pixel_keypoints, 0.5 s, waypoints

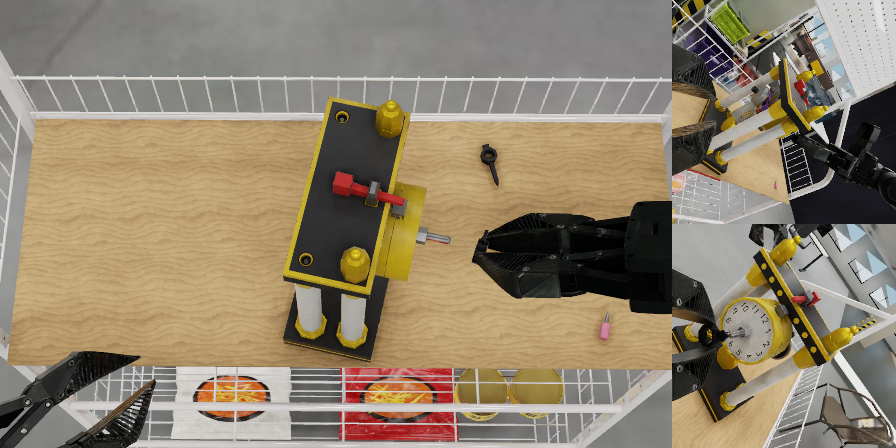R 134 24 907, -92 -1 39, 32 -58 75, 20. L -162 122 850, 76 -51 40, 50 86 14, 20. Camera 1025, 0 -35 -94

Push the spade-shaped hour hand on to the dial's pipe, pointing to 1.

R782515507638543511641522495 L166858500313764501283694500
